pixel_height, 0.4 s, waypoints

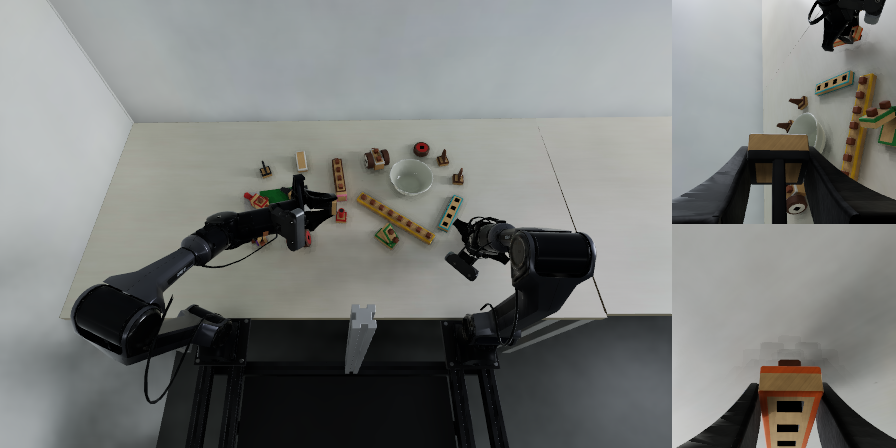R 393 896 431, 31 88 37, -71 -5 70, 31. L -17 665 413, 89 25 39, -4 88 -47, 31. Camera 934, 0 88 48, 100 0 0

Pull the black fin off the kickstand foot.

R479247030496500498469 L330205269500500500469
